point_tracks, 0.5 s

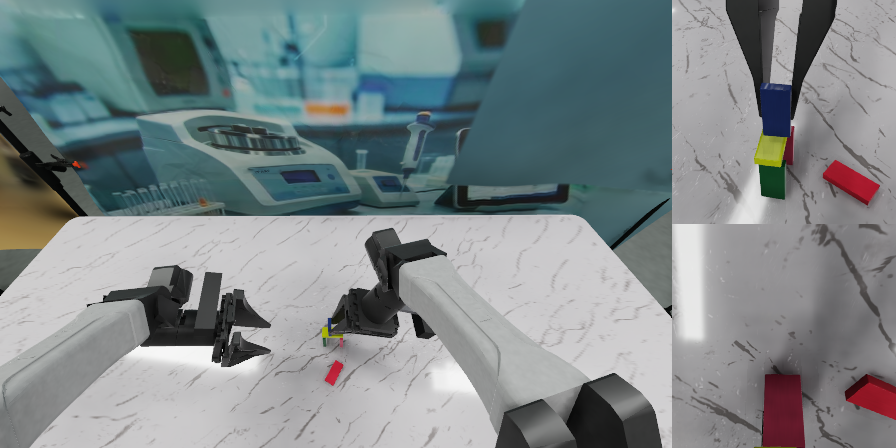R -5 200 544, -39 65 65, 3 72 -69, 16. L -138 220 532, 91 16 38, 16 72 -67, 46. Camera 619, -1 -69 -72
0: (361.1, 296.7, 0.466)
1: (333.4, 317.0, 0.556)
2: (333.8, 334.8, 0.532)
10: (195.5, 338.5, 0.487)
11: (264.0, 356.5, 0.510)
12: (264.7, 322.0, 0.555)

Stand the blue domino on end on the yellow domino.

0: (360.4, 296.8, 0.473)
1: (334.7, 320.8, 0.559)
2: (335.0, 330.7, 0.545)
10: (195.5, 338.5, 0.487)
11: (264.0, 356.5, 0.510)
12: (264.7, 322.0, 0.554)
